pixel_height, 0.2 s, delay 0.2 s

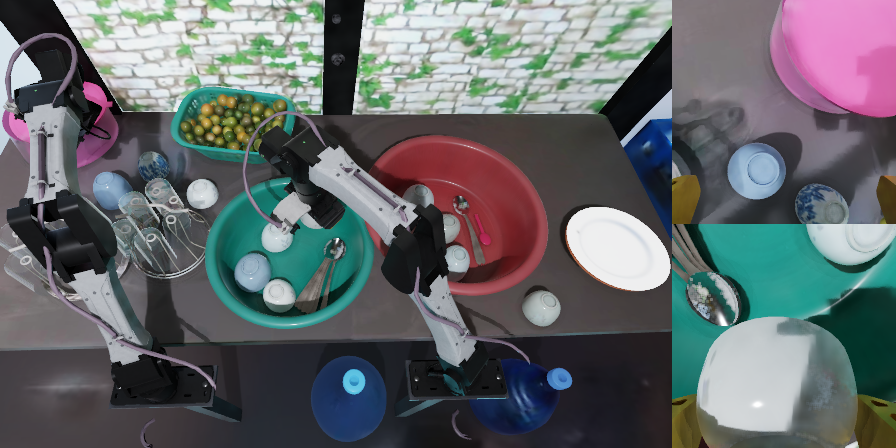R -28 736 472, 8 98 20, -71 -9 70, 73. L -574 657 603, -58 74 33, 26 -22 94, 93. Camera 891, 2 86 50, 100 -2 0

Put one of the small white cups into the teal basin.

R311222077494493492477 L069135233500500500501
